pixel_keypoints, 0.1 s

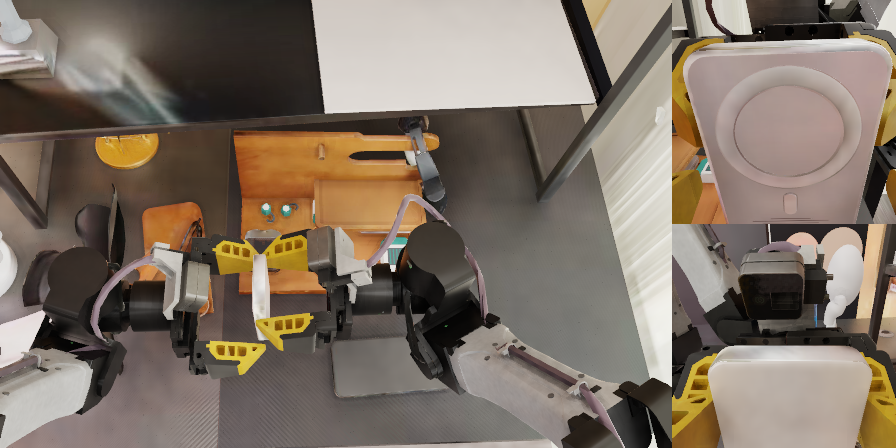R -74 74 697, -100 2 -6, -5 -88 48, 66. L -91 91 724, 100 0 8, 4 88 -47, 93. Camera 889, 7 -44 -90

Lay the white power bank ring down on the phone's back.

R547597495437648500437556489 L300621500407696499410549502
